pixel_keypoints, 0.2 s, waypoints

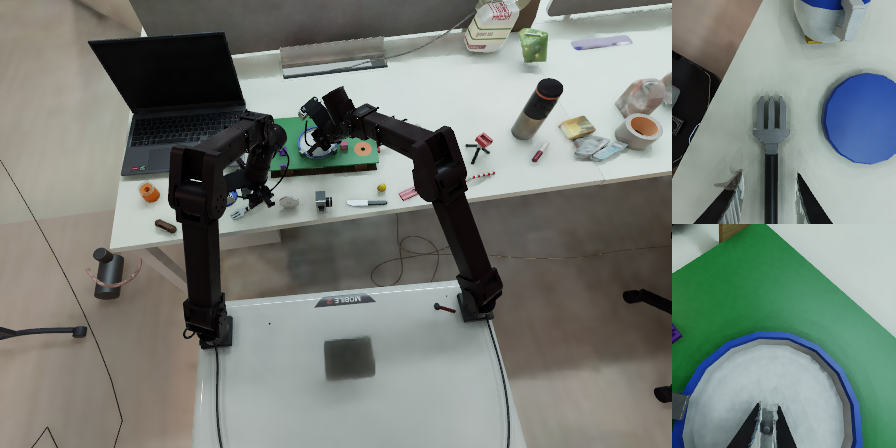R -52 -246 1063, -49 -1 87, 64 -69 34, 8. L -236 -61 995, -35 61 71, -57 -74 36, 33. Camera 886, -2 -46 -89

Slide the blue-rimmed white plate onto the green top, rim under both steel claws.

R502364498480379500484372497 L422419500408454501419479499
